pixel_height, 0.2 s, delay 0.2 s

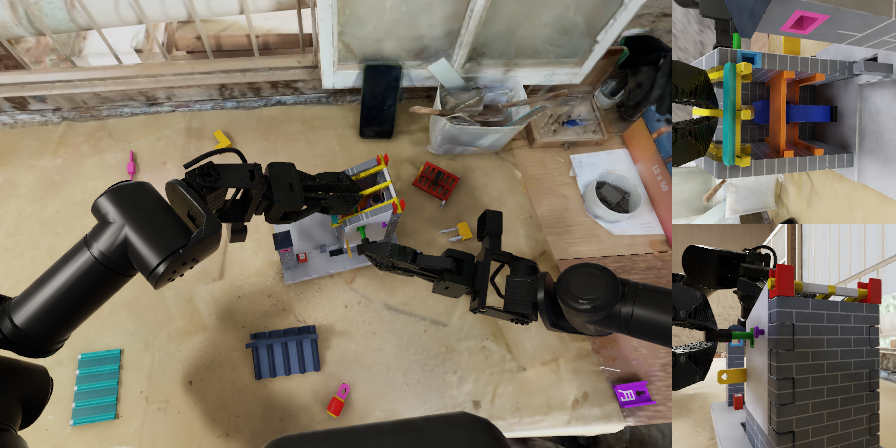R 54 591 209, -96 0 27, 0 100 0, 9. L 39 563 305, 88 42 23, -25 0 97, 7. Camera 718, 0 91 40, 100 0 0

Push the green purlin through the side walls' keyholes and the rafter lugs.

R367250127500500500491 L359193154500500500493
